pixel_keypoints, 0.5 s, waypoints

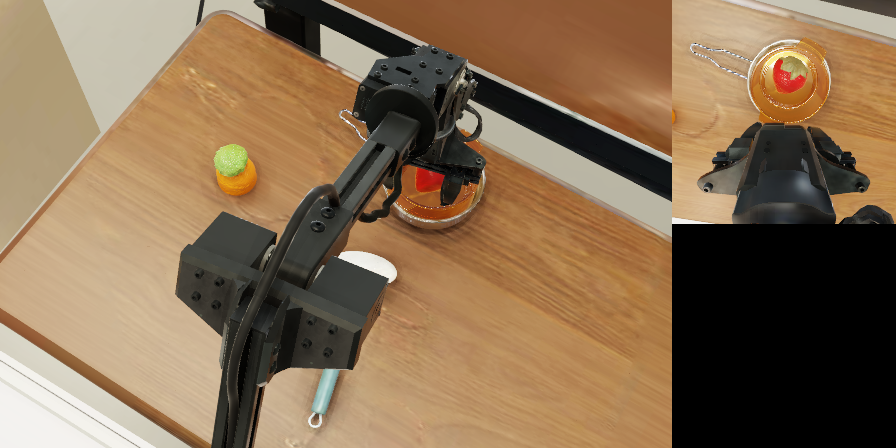R 74 -39 880, 0 45 89, 95 29 -14, 44. Camera 857, 0 -44 -90

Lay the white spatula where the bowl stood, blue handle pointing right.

R504577428471649438536680438
